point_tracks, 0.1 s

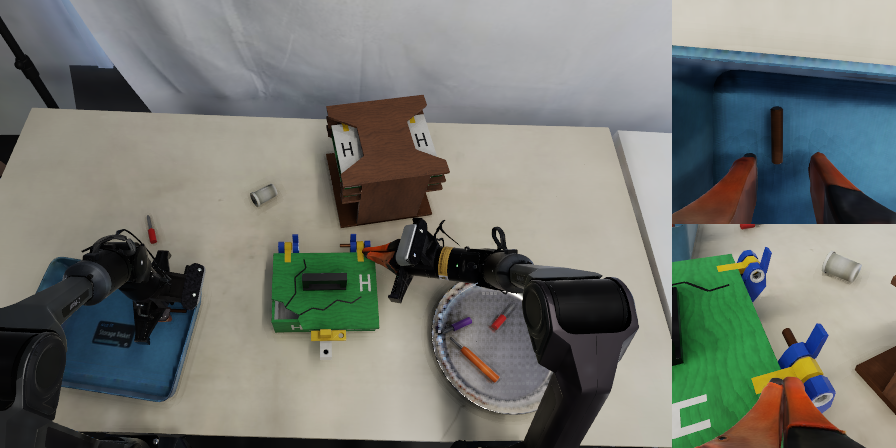R 67 56 864, -86 -7 50, 32 -84 44, 0. L -315 157 865, -2 47 88, -5 88 -47, 25. Camera 878, 2 -46 -89
0: (434.4, 261.6, 0.804)
1: (370.3, 259.0, 0.860)
2: (373.4, 249.6, 0.869)
10: (144.8, 285.6, 0.759)
11: (164.1, 320.1, 0.854)
12: (169.4, 296.5, 0.875)

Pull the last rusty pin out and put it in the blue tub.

0: (434.6, 264.0, 0.809)
1: (371.7, 262.3, 0.868)
2: (374.8, 253.1, 0.877)
10: (144.2, 285.2, 0.756)
11: (163.6, 320.1, 0.851)
12: (169.1, 296.1, 0.873)
